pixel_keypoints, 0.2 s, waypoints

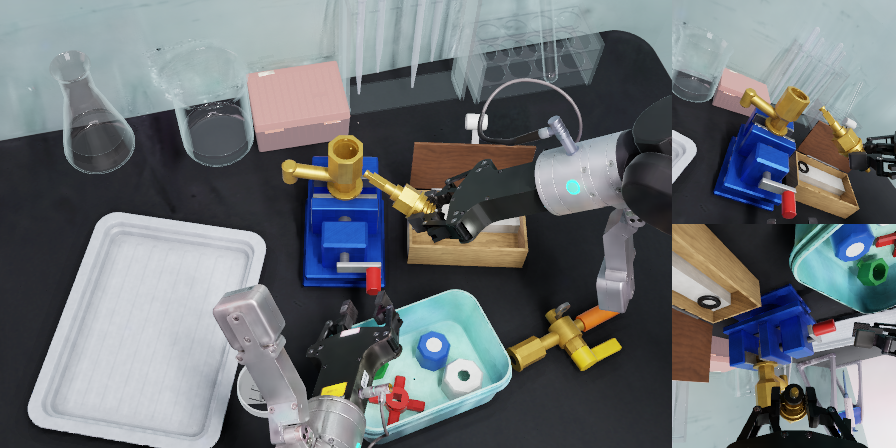R 91 -13 831, -70 16 70, -44 68 -59, 24. L 28 86 844, 22 -59 78, 85 -27 -45, 31. Camera 852, 0 -53 -85

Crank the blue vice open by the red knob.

R714426529619457524610491535 L502767500550623501509638499
